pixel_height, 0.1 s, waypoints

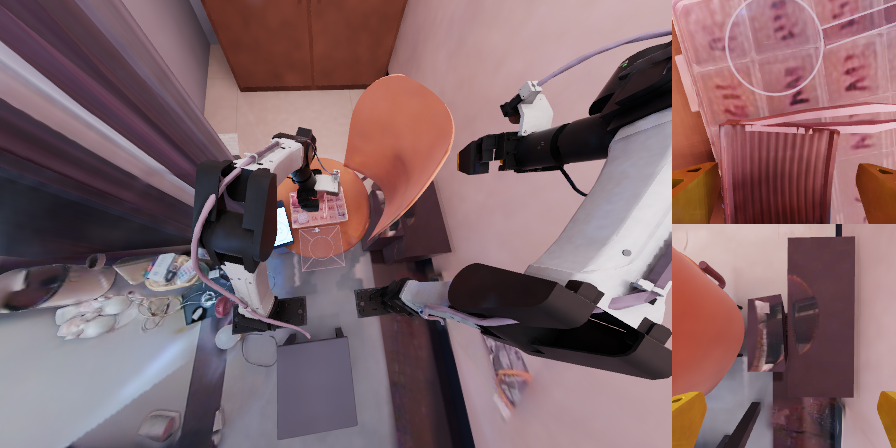R 335 319 253, -6 89 45, 99 1 12, 94. L -35 598 295, 26 96 -4, -4 -3 -100, 74. Camera 631, 5 95 31, 100 -6 0

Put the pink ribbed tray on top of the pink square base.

R485160313500500500501 L316194044502500499488
